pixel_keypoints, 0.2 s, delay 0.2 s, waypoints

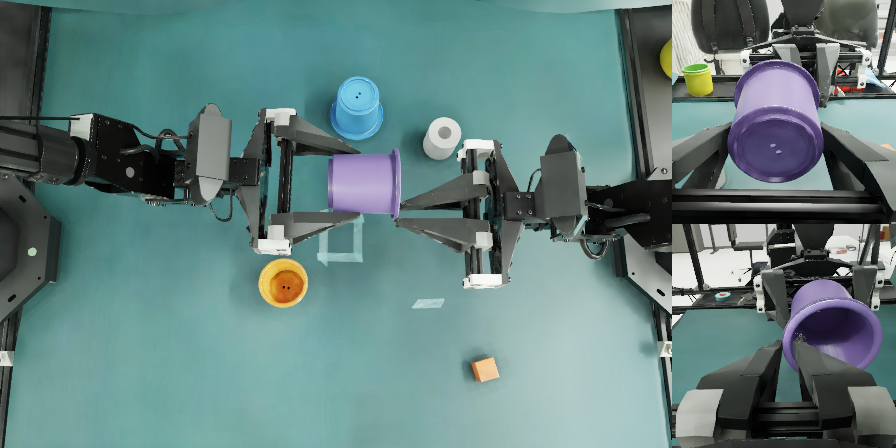R 72 -10 617, -100 0 0, 0 -98 22, 7. L 14 -42 628, 100 3 0, -3 98 -20, 61. Camera 790, 0 -21 -98

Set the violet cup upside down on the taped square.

R685485497569518495569454501 L401435498513487499514395495
